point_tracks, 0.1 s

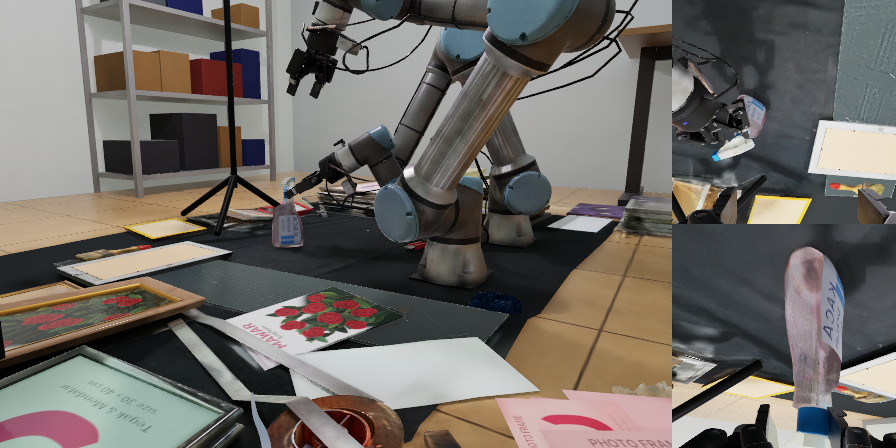R -128 -90 1370, -84 46 28, -18 25 -95, 46. L -83 -310 1157, -39 82 41, -54 15 -82, 88. Camera 327, 0 -98 -19
0: (326.5, 172.0, 1.336)
1: (294.5, 190.6, 1.401)
2: (288.4, 194.9, 1.338)
10: (320.7, 47.9, 1.107)
11: (287.9, 94.6, 1.112)
12: (314.7, 97.6, 1.201)

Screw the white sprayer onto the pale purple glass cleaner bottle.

0: (325.6, 173.2, 1.319)
1: (294.1, 192.7, 1.379)
2: (290.5, 194.3, 1.356)
